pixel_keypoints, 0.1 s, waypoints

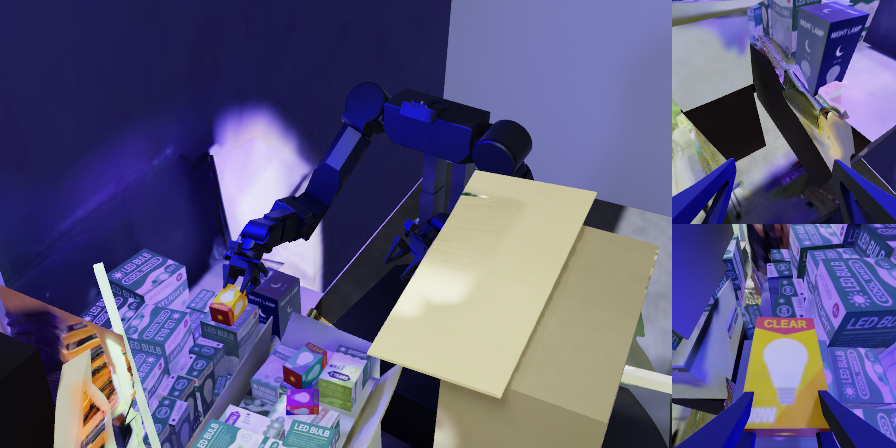R -245 170 1858, -34 86 -38, -92 -22 33, 37. L 159 115 2052, -77 63 -13, -51 -48 71, 74. Base. Camera 1427, 0 -83 -56

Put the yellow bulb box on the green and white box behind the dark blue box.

R417541500415614497380599503 L594522500549551501571580498 B500500500
